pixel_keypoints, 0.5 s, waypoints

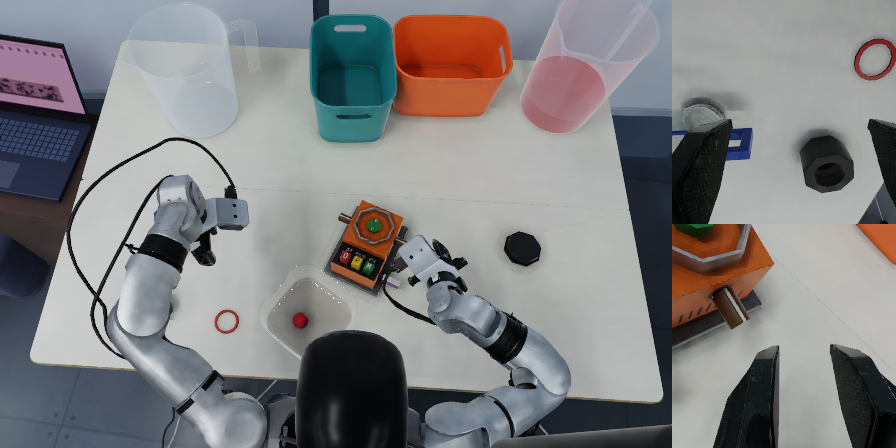R 168 44 933, -5 -52 85, 76 -58 -30, 26. L -222 34 896, 4 45 89, 17 88 -44, 69. Camera 990, 1 -41 -91

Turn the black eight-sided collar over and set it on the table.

R607598500581547501603524499 L268594550311656549299580547
